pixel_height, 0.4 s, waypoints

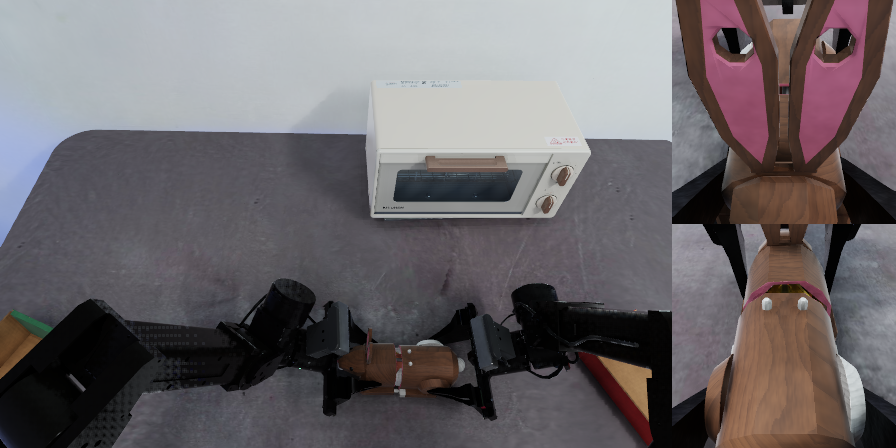R 154 712 274, -87 50 2, 2 0 100, 74. L 61 708 277, 87 49 1, 0 3 -100, 62. Camera 739, 1 79 62, 100 -1 0

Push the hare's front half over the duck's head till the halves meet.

R430368027500499499460 L373366031498502500459
